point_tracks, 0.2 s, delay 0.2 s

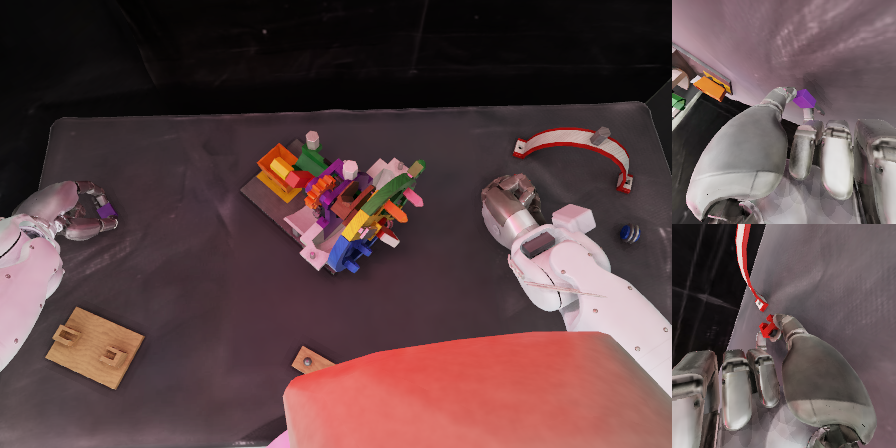R 327 -69 844, 48 -66 58, 87 46 -20, 28, tips -47 -76 198, -45 -113 199, -25 -78 97, -5 -81 91, 14 -87 81. L -404 -21 841, 32 12 94, -62 -72 30, 24, tips -45 78 195, -45 112 196, -27 76 99, -5 79 94, 13 84 84. Camera 803, 0 -37 -93
0: (500.4, 229.9, 0.775)
1: (506.7, 179.3, 0.849)
2: (532.0, 191.2, 0.840)
3: (-0.047, -0.076, 0.198)
4: (-0.045, -0.113, 0.199)
5: (-0.025, -0.078, 0.097)
6: (-0.005, -0.081, 0.091)
7: (0.014, -0.087, 0.081)
10: (47.8, 200.9, 0.728)
11: (102.3, 203.1, 0.847)
12: (114.1, 220.8, 0.834)
13: (-0.045, 0.078, 0.195)
14: (-0.045, 0.112, 0.196)
15: (-0.027, 0.076, 0.099)
16: (-0.005, 0.079, 0.094)
17: (0.013, 0.084, 0.084)

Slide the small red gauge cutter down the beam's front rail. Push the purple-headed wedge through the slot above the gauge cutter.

0: (489.0, 239.7, 0.716)
1: (489.1, 176.2, 0.778)
2: (511.3, 179.5, 0.768)
5: (-0.025, -0.078, 0.096)
10: (71.5, 158.0, 0.686)
11: (135.7, 179.5, 0.795)
12: (140.6, 192.6, 0.781)
15: (-0.026, 0.076, 0.099)
